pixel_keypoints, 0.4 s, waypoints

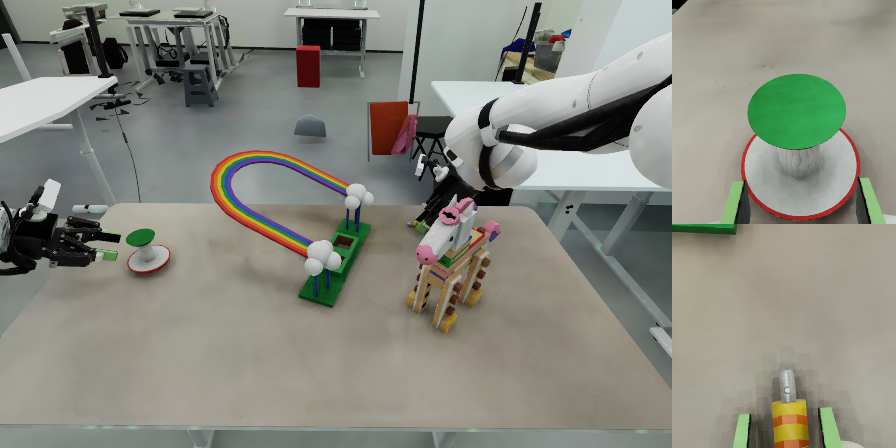R 224 0 931, -51 61 60, 20 -59 78, 39. L -473 51 760, 83 19 53, 34 59 -73, 56. Camera 584, 2 -79 -61

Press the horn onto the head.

R617453501585502518585495485 L209522500278551503282520497
